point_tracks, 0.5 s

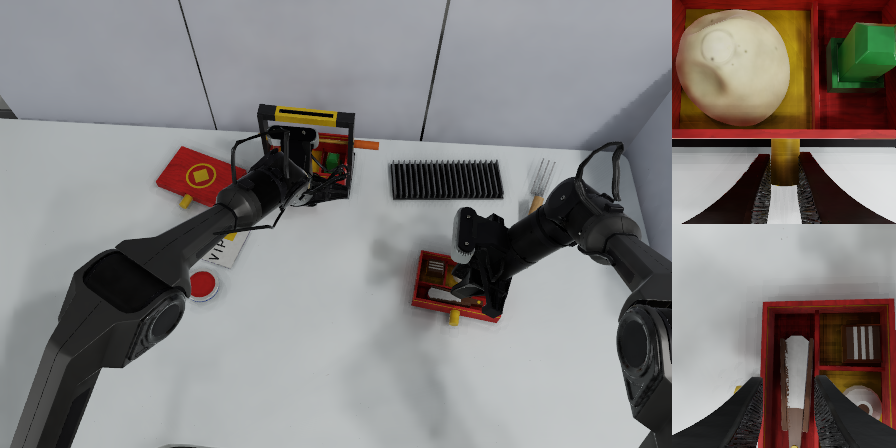R 187 88 823, -47 47 75, 20 -77 61, 28. L -55 -58 943, 9 1 100, 99 10 -9, 14. Camera 827, 0 -50 -87
0: (517.7, 247.7, 0.734)
1: (459.2, 295.8, 0.809)
2: (461.1, 269.3, 0.838)
10: (292.5, 184.9, 0.823)
11: (313.8, 191.3, 0.941)
12: (294.5, 189.4, 0.944)

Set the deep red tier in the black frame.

0: (517.5, 247.6, 0.734)
1: (459.1, 295.6, 0.809)
2: (460.9, 269.5, 0.837)
10: (290.5, 182.5, 0.827)
11: (308.9, 190.9, 0.946)
12: (297.6, 189.9, 0.948)
